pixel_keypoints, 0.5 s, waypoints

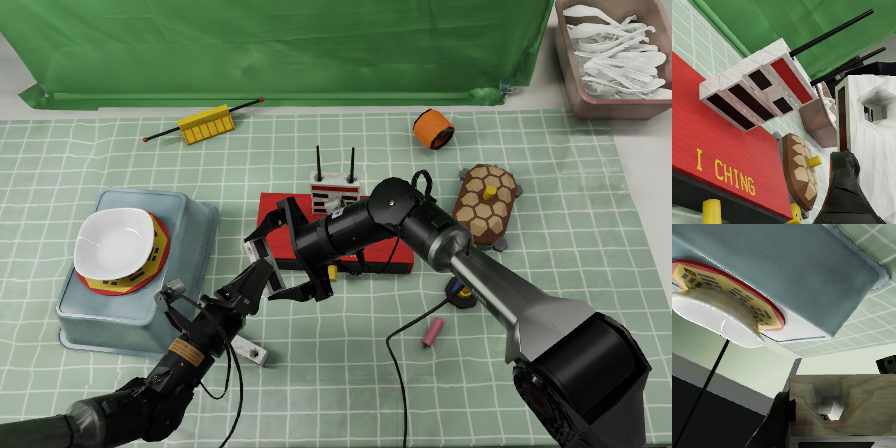R -97 58 709, -80 35 49, 38 92 -4, 82. L -111 65 706, 50 -73 45, 45 -23 -86, 24. Camera 848, -2 -45 -89

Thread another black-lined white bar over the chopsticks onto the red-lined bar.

R499519498423531497440591500 L370675500430562482414572515
